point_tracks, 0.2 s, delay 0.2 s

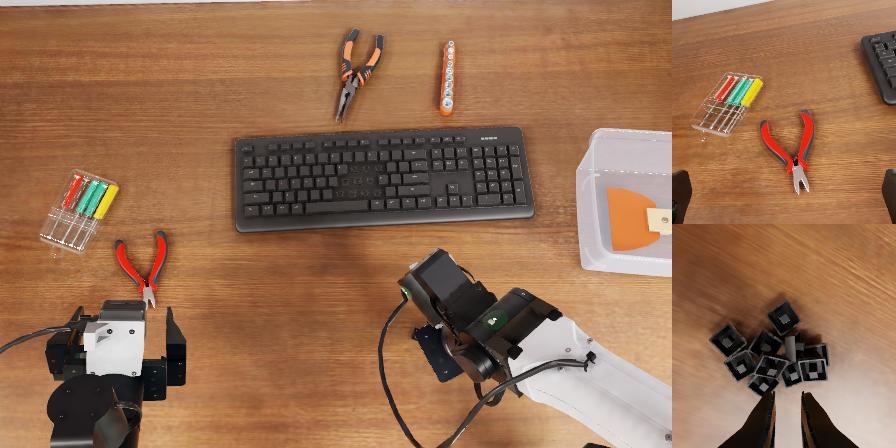R 149 138 850, 2 12 99, 88 -47 4, 14. L -242 108 774, -12 -68 72, 98 3 20, 94. Camera 897, 1 -36 -93
0: (471.5, 337.8, 0.731)
1: (442.7, 339.9, 0.849)
2: (466.3, 327.2, 0.851)
10: (112.9, 410.0, 0.687)
11: (176.4, 318.2, 0.785)
12: (72.6, 317.6, 0.763)

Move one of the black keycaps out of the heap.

0: (476.0, 349.9, 0.737)
1: (452.7, 338.4, 0.858)
2: (472.9, 322.1, 0.856)
10: (112.9, 410.1, 0.687)
11: (176.4, 318.1, 0.785)
12: (72.5, 317.6, 0.763)
